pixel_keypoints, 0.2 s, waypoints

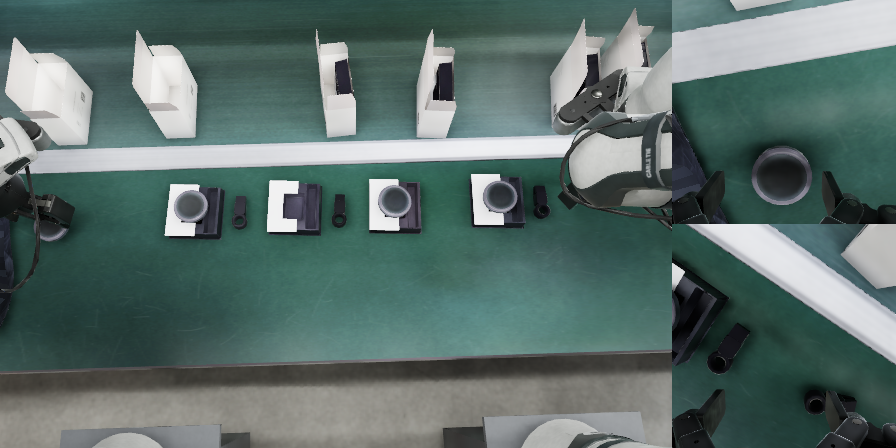R 397 -55 849, 4 33 94, 83 -54 15, 85. L -467 -7 858, 0 29 96, 99 14 -4, 82. Camera 852, 0 -29 -96

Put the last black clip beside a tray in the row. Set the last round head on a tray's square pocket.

R820411527752476526803436523 L163454500238500500179487500
